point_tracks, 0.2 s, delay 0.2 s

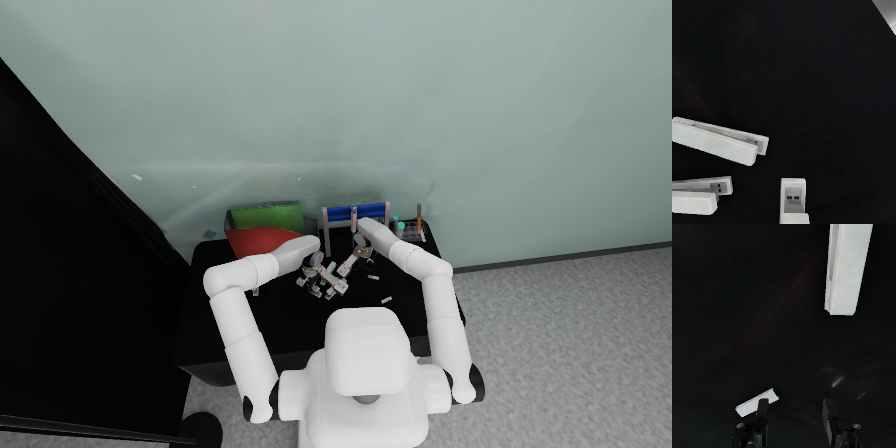R 118 202 1330, 0 64 77, -70 -55 46, 44. L -96 257 1228, -1 61 79, -55 66 -51, 20. Camera 1247, -2 -62 -79
0: (364.6, 254.4, 1.237)
1: (368.0, 274.0, 1.315)
2: (357.3, 265.1, 1.344)
10: (310.8, 272.6, 1.132)
11: (309.7, 290.4, 1.217)
12: (315.4, 282.9, 1.238)

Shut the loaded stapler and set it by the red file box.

0: (351.5, 260.8, 1.219)
1: (355.4, 280.7, 1.296)
2: (344.7, 271.5, 1.325)
10: (296.0, 268.6, 1.143)
11: (297.3, 284.4, 1.234)
12: (301.0, 281.3, 1.243)
